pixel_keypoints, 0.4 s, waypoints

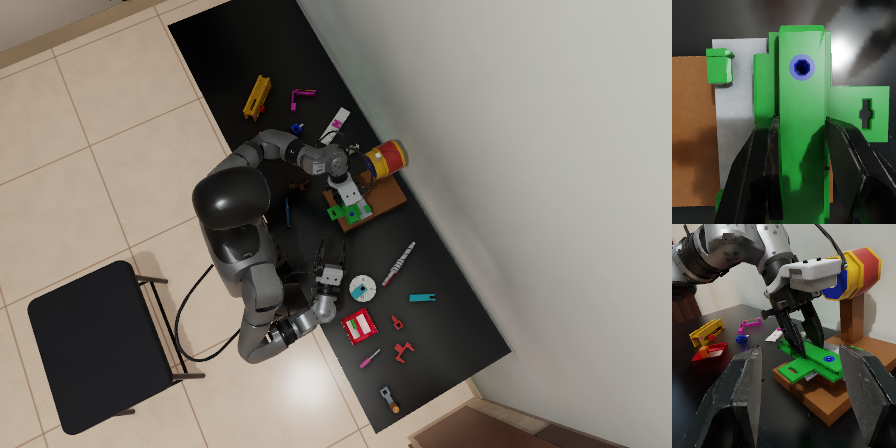R -7 51 1126, 14 -97 19, 98 17 12, 46. L 28 -61 1235, 19 64 75, -90 42 -13, 27. Camera 1257, 0 -28 -96

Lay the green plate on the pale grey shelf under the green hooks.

R486601497483529504509538493 L503422498508469500514464497
